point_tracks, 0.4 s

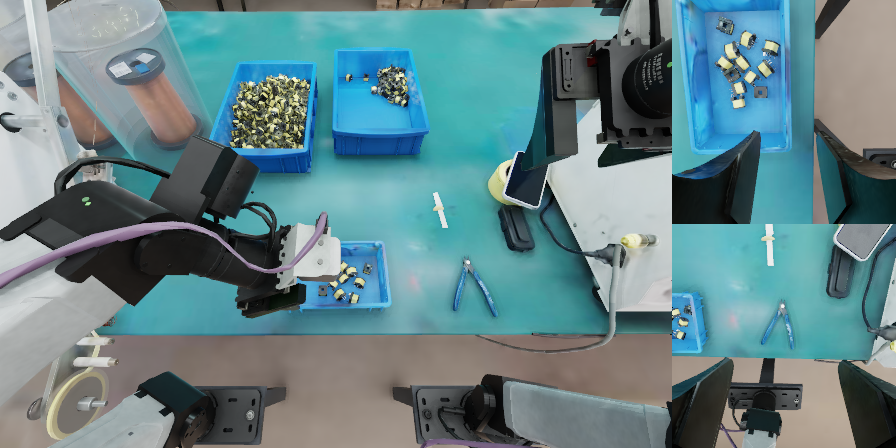R 271 -79 319, 1 2 100, 100 -3 -1, 86. L -60 96 405, 67 38 64, 0 86 -50, 46. Camera 550, -1 -49 -87
0: (706.8, 112.0, 0.199)
1: (522.9, 157.5, 0.320)
2: (614.8, 154.5, 0.319)
10: (219.8, 265.8, 0.328)
11: (294.0, 311.2, 0.389)
12: (297.4, 267.6, 0.422)

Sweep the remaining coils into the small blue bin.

done
